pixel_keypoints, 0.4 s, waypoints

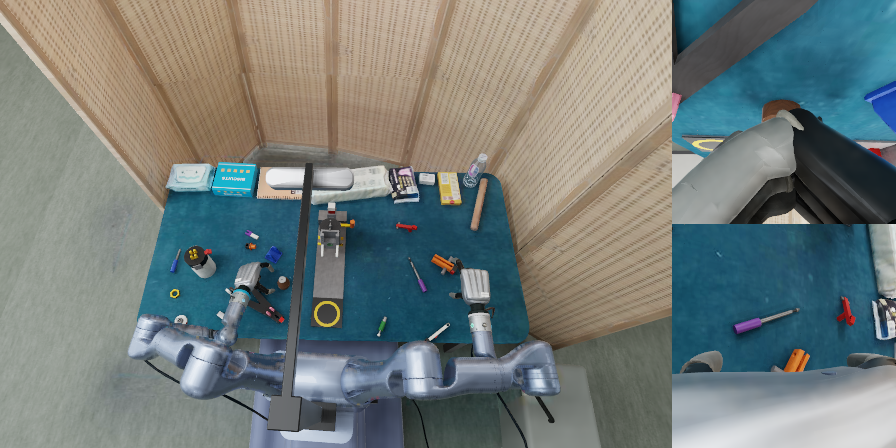R 376 172 1181, -38 -5 92, 4 -100 -3, 96, tips -13 75 142, -19 157 146, -29 85 92, -45 83 82, -60 78 70. L -231 202 1327, 68 26 68, -10 -89 44, 64, tips -1 82 129, 14 135 146, 19 65 66, 34 65 59, 50 71 53. Camera 1322, 0 -46 -89

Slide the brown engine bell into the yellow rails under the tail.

L420578523447572519447601523
